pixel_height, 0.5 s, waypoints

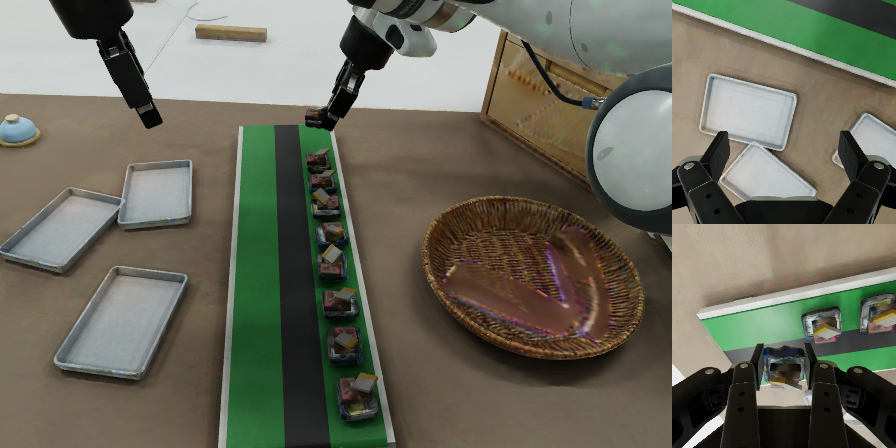R 5 421 747, -38 92 4, -12 0 -99, 36. L -227 330 593, 21 97 11, 42 2 -91, 87. Camera 516, 2 66 75, 100 -3 0

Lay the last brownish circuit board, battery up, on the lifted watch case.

R326138042501515505464 L094117197498504499501
